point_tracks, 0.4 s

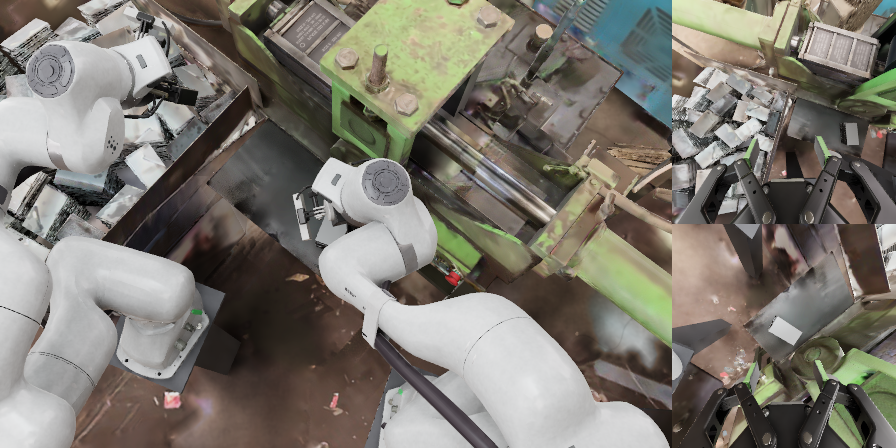R 19 -18 1194, -16 12 98, -25 -96 8, 88. L -302 -249 1108, 19 -16 97, 94 33 -12, 88. Camera 1379, 0 -29 -96
0: (357.3, 205.7, 1.076)
1: (352.6, 241.1, 1.189)
2: (338.8, 188.4, 1.198)
10: (137.2, 83.7, 0.992)
11: (197.1, 96.6, 1.102)
12: (143.8, 79.0, 1.115)

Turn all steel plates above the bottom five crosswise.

0: (337.8, 195.8, 1.147)
1: (347.1, 230.6, 1.259)
2: (315.9, 189.8, 1.269)
